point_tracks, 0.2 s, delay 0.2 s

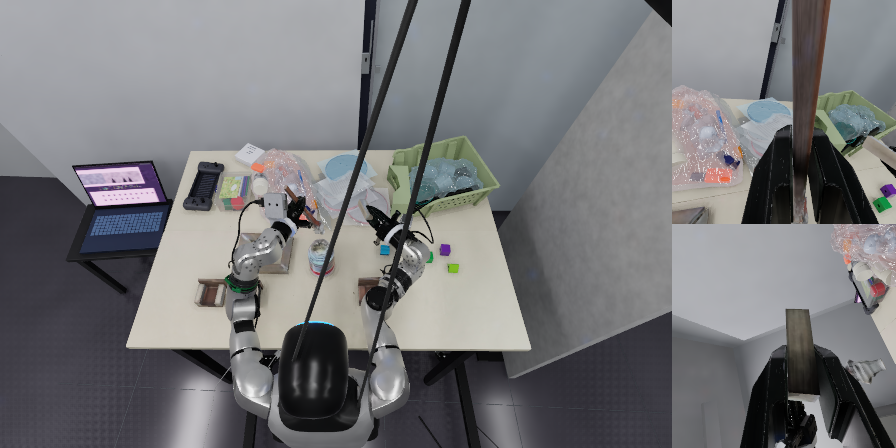R 86 -34 934, -65 -64 41, -29 71 65, 17. L -88 -61 874, 36 -70 62, 90 8 -43, 7. Camera 1034, -1 -55 -84
0: (400.5, 240.7, 0.884)
1: (370.5, 206.2, 0.922)
2: (365.8, 216.2, 0.946)
10: (279.2, 233.7, 0.799)
11: (305.7, 199.9, 0.868)
12: (296.4, 199.4, 0.880)

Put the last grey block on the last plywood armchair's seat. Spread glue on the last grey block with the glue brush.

0: (396.3, 248.3, 0.911)
1: (364.0, 221.3, 0.965)
2: (364.2, 225.8, 0.981)
10: (286.0, 237.5, 0.810)
11: (306.2, 207.7, 0.896)
12: (299.2, 207.8, 0.903)
